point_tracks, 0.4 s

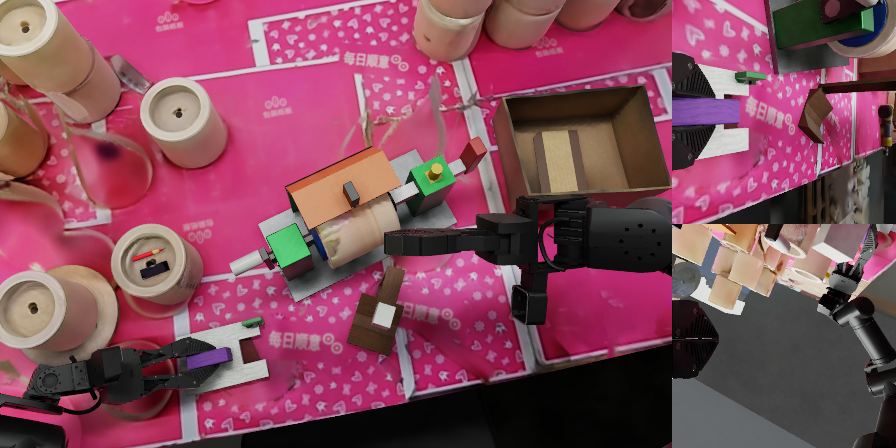R 75 24 706, -99 4 -14, 14 17 -98, 0. L -219 232 946, 80 -5 60, 24 94 -24, 24. Camera 1021, 0 -25 -97
0: (483.8, 238.8, 0.722)
1: (392.5, 241.4, 0.715)
2: (396.4, 244.5, 0.696)
10: (137.0, 373.9, 0.874)
11: (210.4, 372.0, 0.940)
12: (205.8, 346.3, 0.951)

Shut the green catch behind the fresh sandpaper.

0: (483.8, 238.6, 0.722)
1: (392.6, 241.2, 0.716)
2: (396.4, 244.4, 0.696)
10: (137.8, 374.4, 0.876)
11: (212.6, 381.8, 0.939)
12: (204.6, 338.1, 0.957)
